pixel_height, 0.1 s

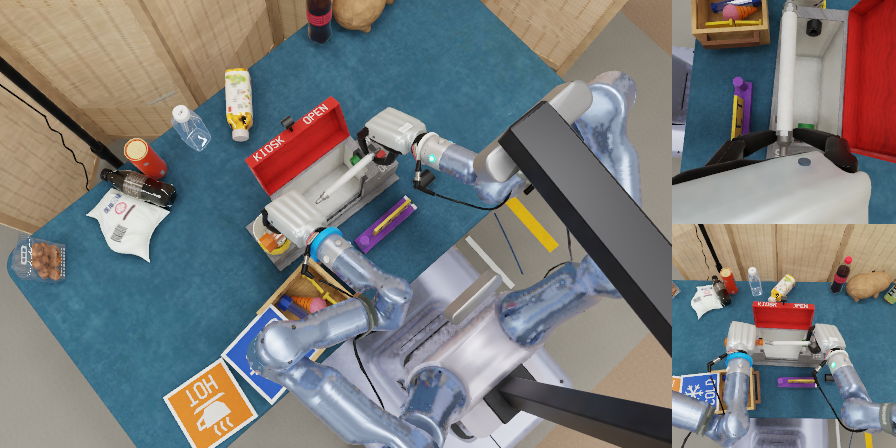R 79 1060 378, -30 91 -29, -70 0 72, 15, tips -2 82 128, 0 121 134, -11 89 83, -29 88 79, -49 93 78. L -81 1056 240, -9 99 11, -62 -14 77, 21, tips 8 72 133, 10 117 139, 16 85 84, 33 86 78, 51 92 73. Camera 1292, 1 98 22, 100 -1 0

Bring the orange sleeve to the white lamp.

R369160231500501500485t500500500i500499500r500500500 L295219235501501500479t500500500i500500500r500500500l500500500
